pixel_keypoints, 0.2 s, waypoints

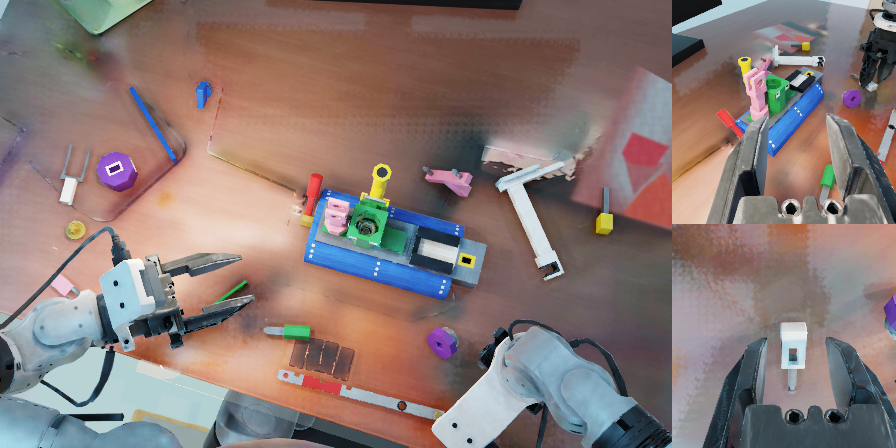R 184 166 926, -2 23 97, -69 -71 15, 39. L -97 55 816, 93 -27 23, 33 91 -27, 38. Camera 961, 0 -23 -97

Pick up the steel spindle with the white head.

R689716507685758506644696507 L280638500409622501394546499
